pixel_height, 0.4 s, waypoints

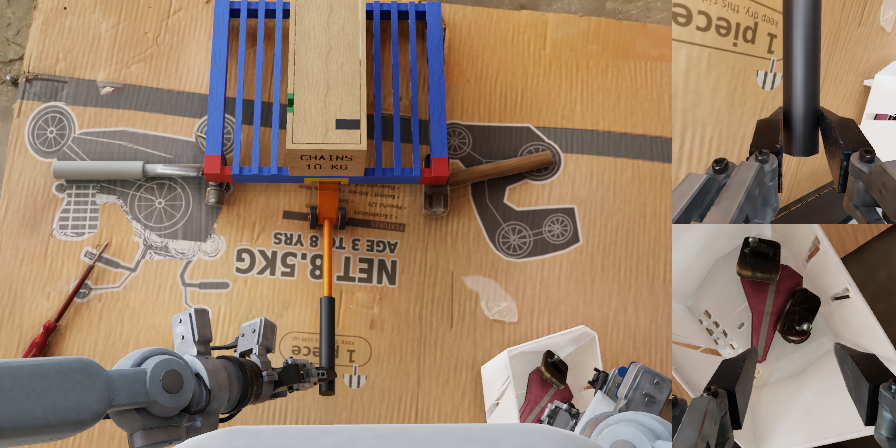R 303 1080 7, 7 99 12, 88 -1 -47, 52. L -15 1122 71, 63 77 10, 75 -63 19, 22. Camera 1219, 0 97 25, 100 0 0

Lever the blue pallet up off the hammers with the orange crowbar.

R574407186500502499490 L318383080502500503478
